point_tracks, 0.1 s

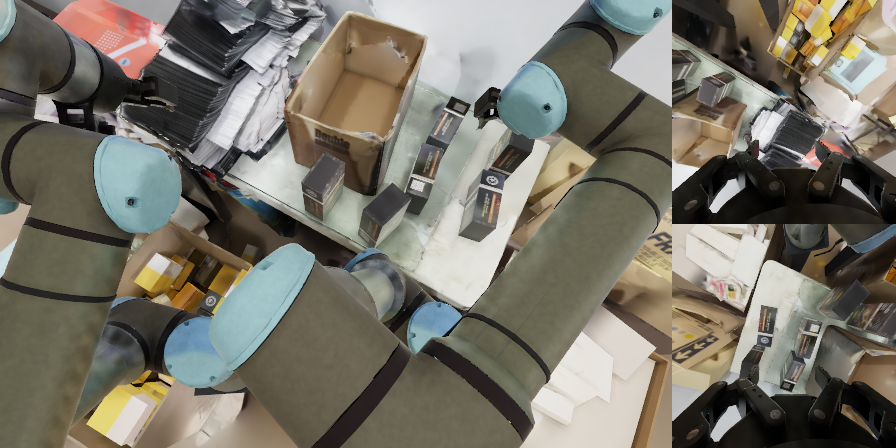R 323 -185 679, 2 18 98, -99 -16 5, 88. L -314 -194 572, -5 -10 99, -100 3 -5, 87. Camera 871, 2 -38 -92
0: (537.8, 94.4, 0.561)
1: (532.1, 132.0, 0.676)
2: (475.7, 124.1, 0.681)
10: (96.2, 82.7, 0.453)
11: (108.4, 105.0, 0.570)
12: (176.1, 104.1, 0.575)

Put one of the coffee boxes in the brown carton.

0: (550.3, 110.9, 0.617)
1: (543.3, 154.2, 0.725)
2: (491.1, 141.0, 0.735)
